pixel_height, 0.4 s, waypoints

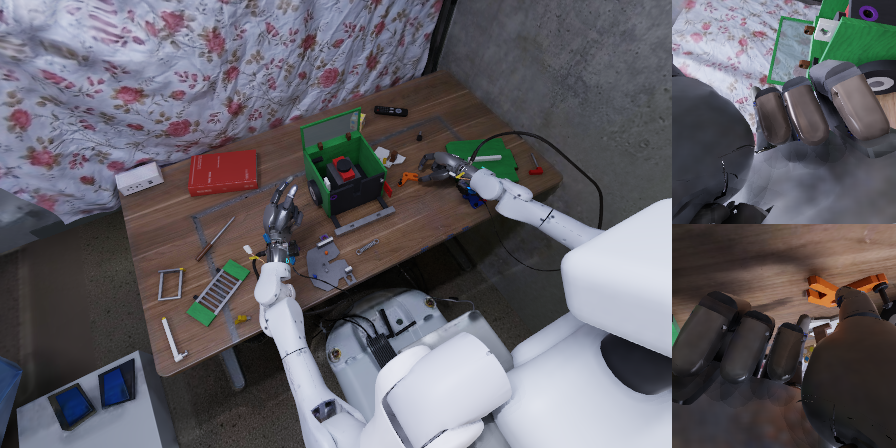R 304 929 759, -47 88 9, -15 2 -99, 37, tips -65 -138 233, -64 -185 231, -25 -142 141, -5 -144 132, 11 -151 128. L -107 706 534, 67 -49 56, -19 62 76, 80, tips -81 119 217, -86 215 220, -35 149 126, -22 154 116, -3 163 109. Camera 963, 0 86 51, 100 0 0

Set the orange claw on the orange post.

R418173034498509503503t500499500i500500500 L296187257500500500502t500501500i500499500
